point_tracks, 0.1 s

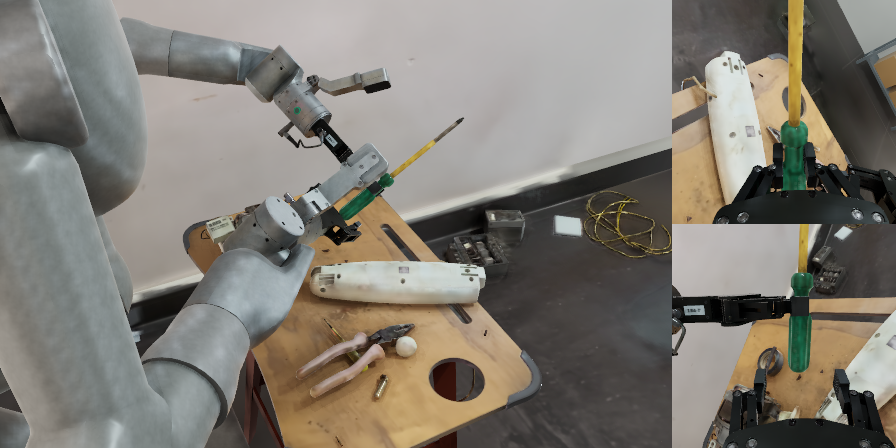R 4 -19 1023, 36 -14 92, 63 76 -13, 57. L 60 -59 1076, 64 74 -21, -22 -9 -97, 17. Camera 795, 0 -79 -62
0: (307.2, 222.3, 0.912)
1: (322.7, 191.6, 1.028)
2: (355.4, 230.8, 1.018)
10: (325.4, 132.5, 1.101)
11: (371.8, 184.8, 1.058)
12: (375.7, 188.1, 1.094)

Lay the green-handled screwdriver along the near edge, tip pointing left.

0: (307.3, 222.3, 0.912)
1: (322.9, 191.7, 1.028)
2: (355.1, 230.5, 1.018)
10: (325.7, 131.8, 1.101)
11: (373.1, 184.7, 1.065)
12: (375.2, 186.6, 1.085)
